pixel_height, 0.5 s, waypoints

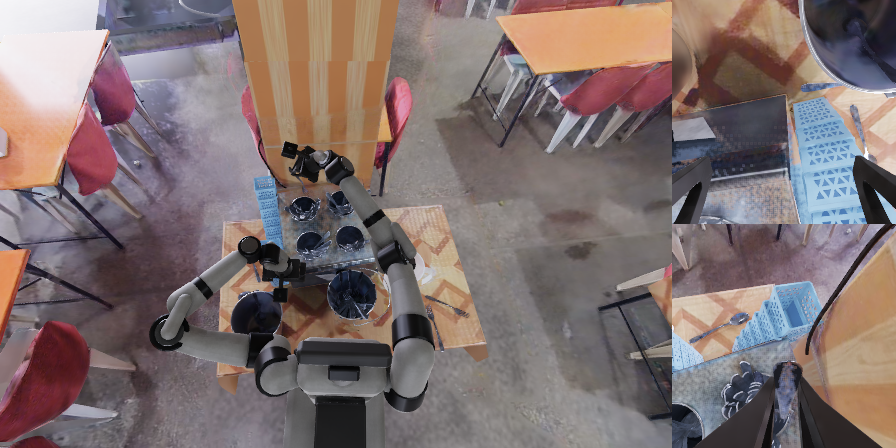R -119 927 725, -66 72 20, 15 -14 98, 14. L -149 1130 434, -1 100 1, -100 -1 2, 89. Camera 1398, 1 87 50, 100 -2 0

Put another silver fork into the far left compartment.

R292177439494504507493
